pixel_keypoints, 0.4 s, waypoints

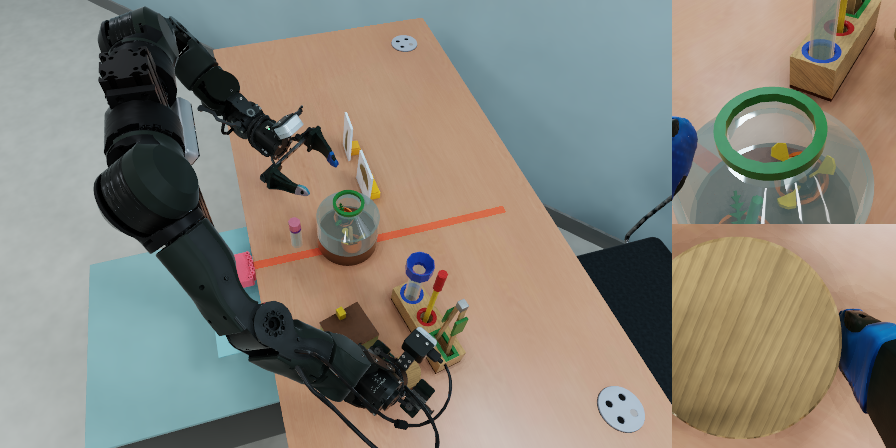R 127 282 889, 35 20 91, 71 58 -40, 62. L -34 -95 942, 78 61 -15, -60 66 -45, 84. Camera 922, 0 -57 -82

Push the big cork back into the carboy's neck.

R551733501558713492575736510 L414349528441422524475375527
